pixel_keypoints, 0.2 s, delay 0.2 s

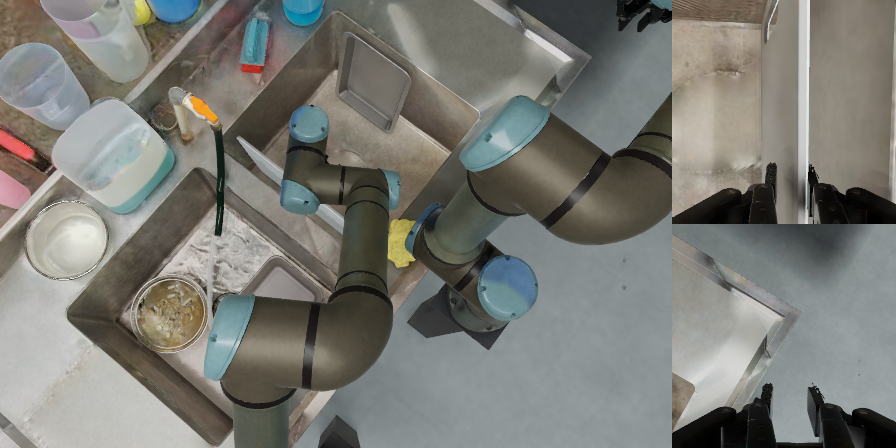R 566 -382 1110, 0 22 98, 99 14 -3, 31. L -75 -88 1383, -8 32 94, -62 72 -30, 24. Camera 1575, 0 -22 -98

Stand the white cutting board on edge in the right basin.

R829146500779199500809205500 L475402496460454484470441489
